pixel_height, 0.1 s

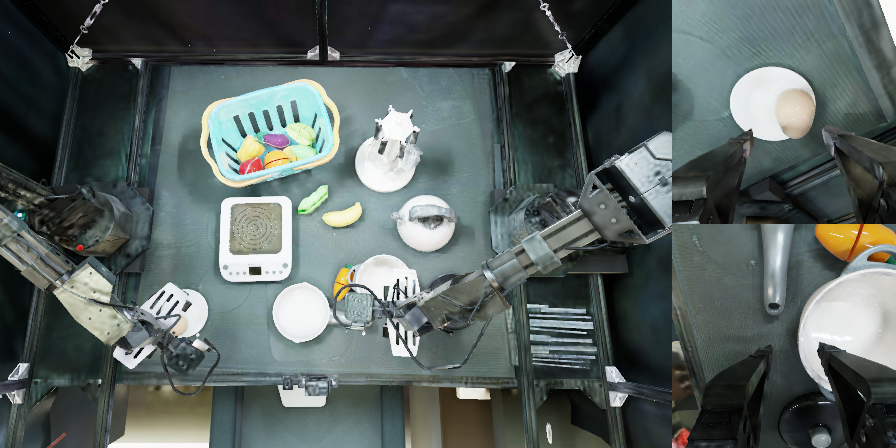R 112 843 19, -21 98 0, 6 1 100, 39. L -317 839 7, -2 100 2, -57 0 -82, 60. Camera 908, 1 97 23, 100 -1 0

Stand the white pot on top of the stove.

R385311052501499499499 L170320069
